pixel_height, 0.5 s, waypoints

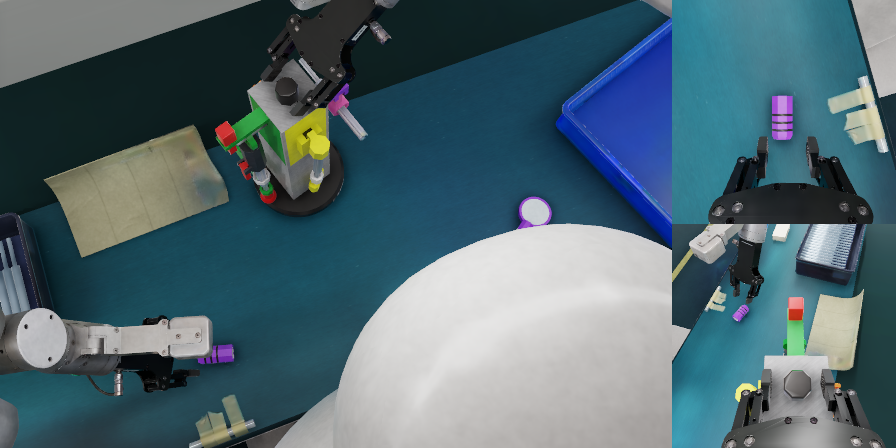R -50 753 363, -63 60 -50, -62 0 79, 45. L -190 976 96, 50 87 4, 7 0 -100, 35. Camera 1034, 0 96 27, 100 0 0

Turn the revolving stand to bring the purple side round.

R290086280500500499455 L186356058500500500501
